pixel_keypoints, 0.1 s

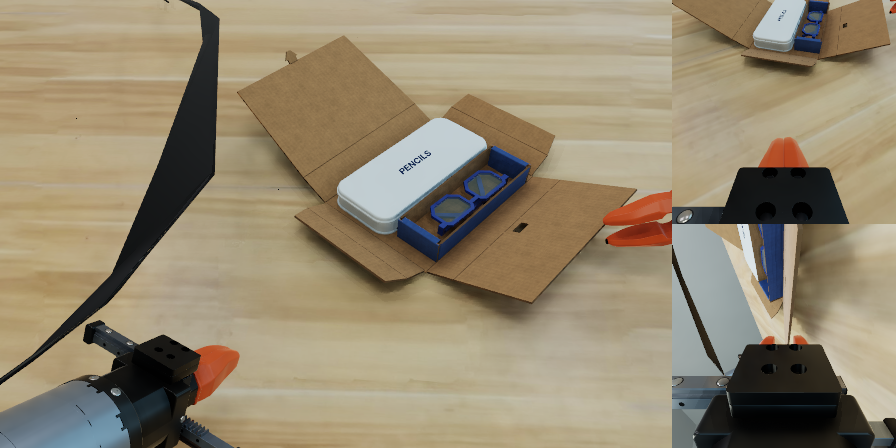R 285 5 613, -93 23 30, 34 84 43, 17. L -87 105 475, 42 -13 90, 86 36 -36, 0. Camera 521, -1 -69 -72

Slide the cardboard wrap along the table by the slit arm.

R886474512777486504782538508
